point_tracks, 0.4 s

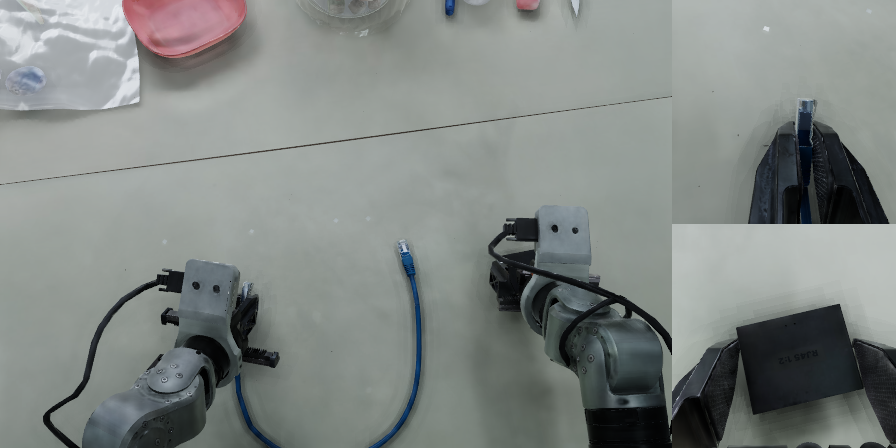R 206 49 783, 0 -24 97, 100 4 1, 63. L -92 81 767, 26 -40 88, 97 14 -22, 7. Camera 746, 0 -42 -91
0: (562.3, 310.0, 0.667)
1: (489.8, 268.3, 0.783)
2: (567.1, 271.5, 0.784)
10: (199.2, 367.0, 0.662)
11: (260.0, 303.2, 0.764)
12: (235.5, 299.1, 0.770)

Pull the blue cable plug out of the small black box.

0: (569.7, 311.4, 0.667)
1: (516.7, 270.6, 0.783)
2: (557.4, 273.1, 0.783)
10: (199.6, 366.9, 0.662)
11: (256.6, 302.5, 0.765)
12: (238.7, 299.5, 0.770)
